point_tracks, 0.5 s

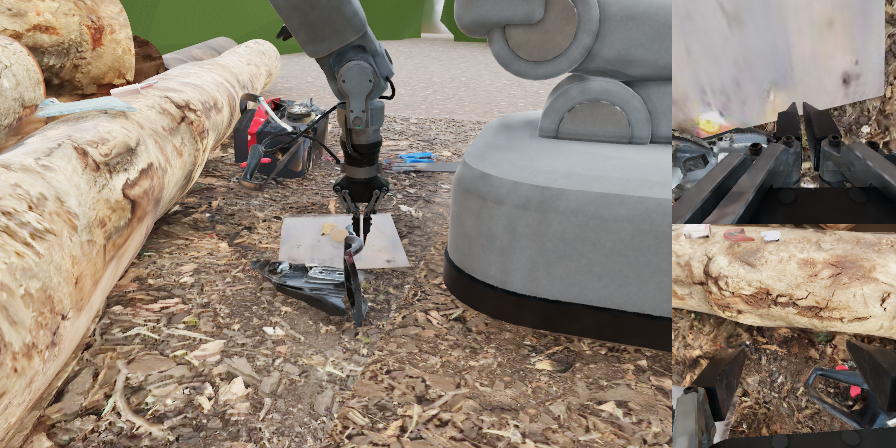R -120 -413 1337, -74 67 3, -27 -33 91, 79. L 45 30 1053, 2 89 45, 99 3 -10, 6. Camera 444, 0 -94 -34
0: (322.2, 0.3, 1.333)
1: (286.2, 38.4, 1.292)
2: (278.0, 36.1, 1.381)
10: (361.6, 177.1, 1.000)
11: (369.3, 241.2, 1.052)
12: (354.5, 240.8, 1.055)

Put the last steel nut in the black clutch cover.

0: (322.1, 0.3, 1.333)
1: (286.2, 38.4, 1.292)
2: (278.1, 36.1, 1.382)
10: (343.3, 152.2, 1.087)
11: (366.4, 213.7, 1.125)
12: (339.5, 207.3, 1.165)
